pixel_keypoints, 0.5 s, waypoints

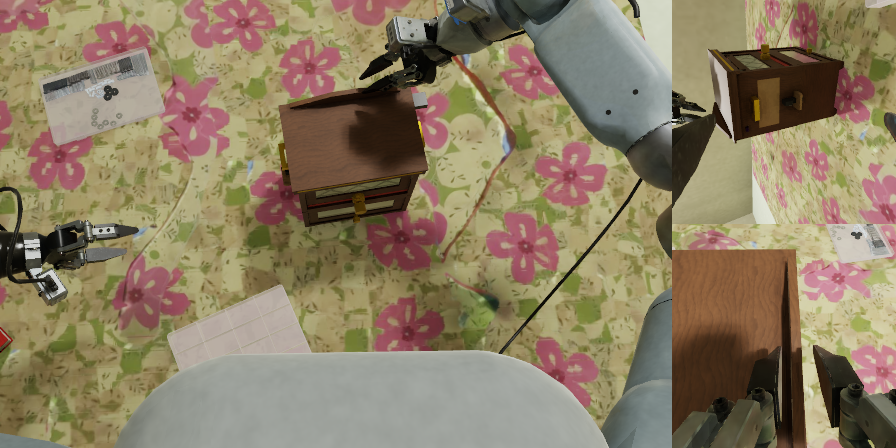R 48 -218 979, -70 27 66, -19 -96 20, 22. L -307 26 952, 87 -8 49, -44 33 83, 101. Camera 1200, 0 -26 -97

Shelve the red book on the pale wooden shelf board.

R618283473558354483546293472 L178563506249562520277544528
